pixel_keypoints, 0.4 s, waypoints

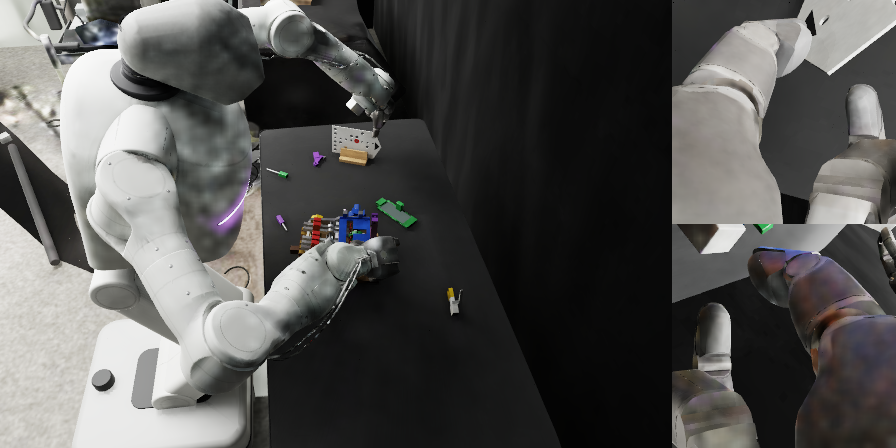R 95 58 1182, 1 5 100, -100 -9 1, 21, tips -44 -80 196, -42 -107 196, -24 -78 97, -5 -82 91, 16 -87 80. L 123 -290 1567, -26 66 70, 26 -65 71, 30, tips -46 76 197, -45 114 197, -25 77 99, -5 79 94, 14 83 85. Camera 1058, 0 -69 -73

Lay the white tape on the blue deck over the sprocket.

R543536500550538500530535500t500499500i500501500l500500500 L552319501540360499538371504t502504499i501495498
